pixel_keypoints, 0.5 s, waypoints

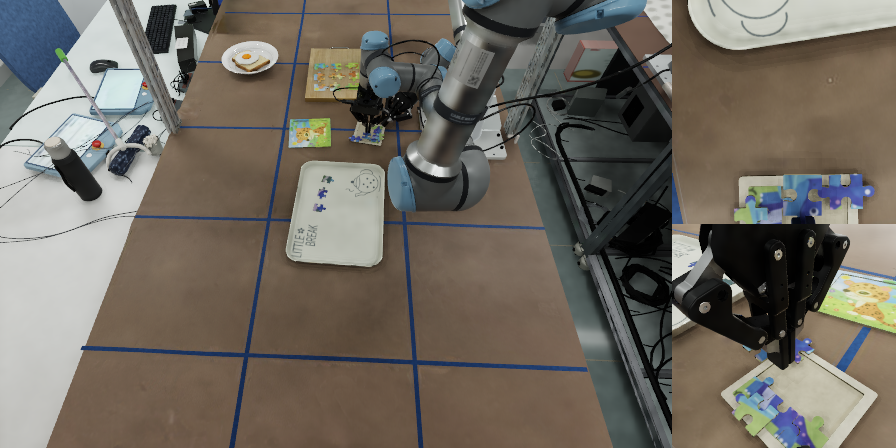R 171 -354 1446, -64 71 29, -53 -69 50, 0. L 109 -322 1392, 0 59 81, -97 -19 14, 6. Camera 984, -1 -59 -81

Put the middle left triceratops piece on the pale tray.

R572309500551353498546346502 L513379396509421403515423404
